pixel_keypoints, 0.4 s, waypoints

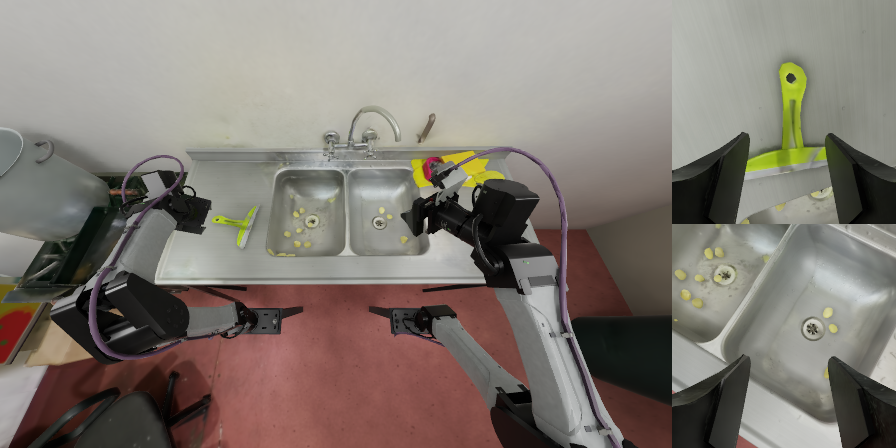R 209 -39 509, -43 -49 75, 86 -46 20, 63. L -463 -22 667, -47 3 88, 20 -97 14, 62. Camera 883, 0 -38 -93

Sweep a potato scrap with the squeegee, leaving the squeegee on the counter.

R618514500566488502588469498 L359484467367467465361501472
